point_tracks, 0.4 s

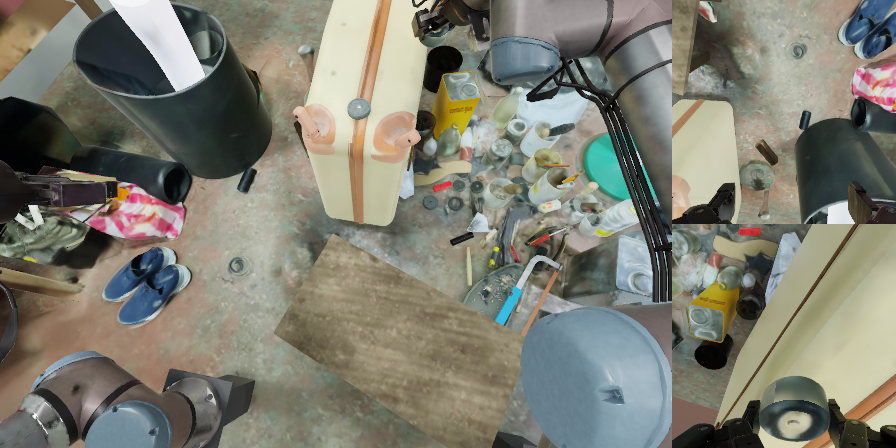R 196 -389 643, -10 -20 97, -95 32 -3, 56. L -366 -57 477, 15 -16 98, -98 -12 13, 87. Camera 1129, -8 -33 -94
0: (464.1, -0.3, 0.526)
1: (452.6, 22.6, 0.644)
2: (416.9, 34.3, 0.642)
10: (-9.2, 190.4, 0.360)
11: (56.0, 181.8, 0.484)
12: (120.3, 189.4, 0.470)

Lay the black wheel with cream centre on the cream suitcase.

0: (418.4, 5.4, 0.575)
1: (406.8, 28.5, 0.693)
2: (391.2, 33.6, 0.692)
